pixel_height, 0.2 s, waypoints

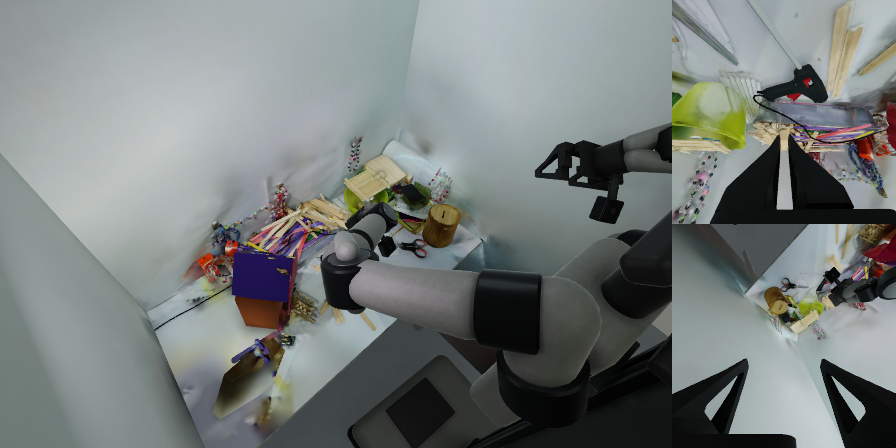R 450 517 535, -34 82 45, -94 -34 -9, 89. L 55 834 644, -37 86 35, -68 1 -74, 9. Camera 955, 1 78 62, 100 -1 0

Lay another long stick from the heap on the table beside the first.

L359240110499499500494
